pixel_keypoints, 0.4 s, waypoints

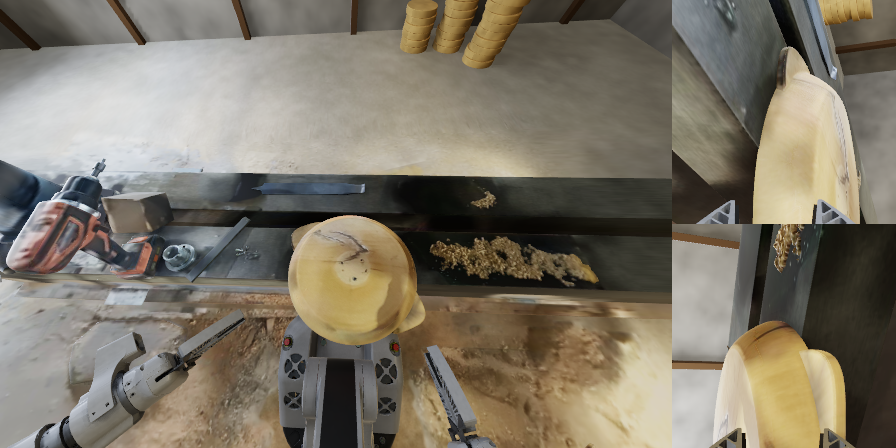R 198 271 411, -17 -67 73, 17 71 69, 37. L -222 213 452, 70 -42 58, 30 -57 -77, 37. Base. Camera 563, -2 -46 -89

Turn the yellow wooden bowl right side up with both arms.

R604754791592660667584660685 L339708500400638494402646506 B501499500
